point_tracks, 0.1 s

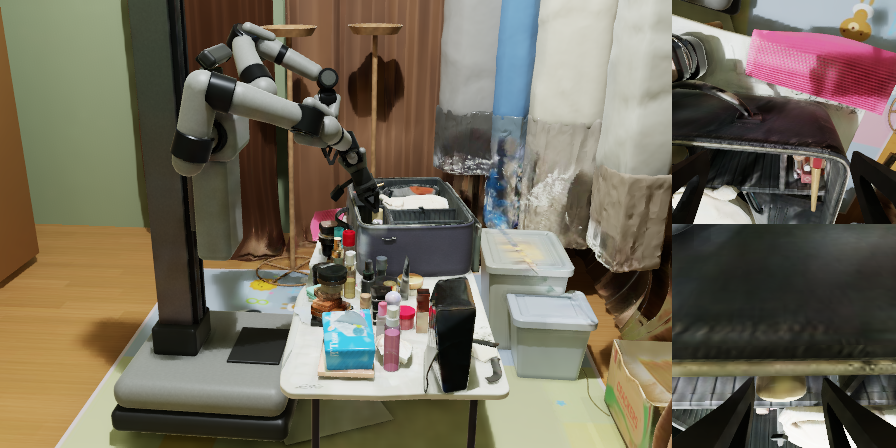R 119 -52 2134, 40 85 35, -7 -36 93, 43. L -22 -213 2238, 1 94 34, -16 -33 93, 90. Camera 829, 0 -94 -34
0: (359.6, 173.0, 2.091)
1: (375.9, 210.5, 2.104)
2: (373.5, 203.6, 2.163)
10: (328.7, 121.0, 2.197)
11: (326.6, 153.8, 2.289)
12: (331.6, 162.1, 2.187)

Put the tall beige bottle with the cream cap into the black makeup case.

0: (360.4, 158.4, 2.071)
1: (377.0, 196.4, 2.081)
2: (374.6, 190.1, 2.141)
10: (328.7, 121.0, 2.197)
11: (326.7, 153.9, 2.289)
12: (331.7, 162.1, 2.187)
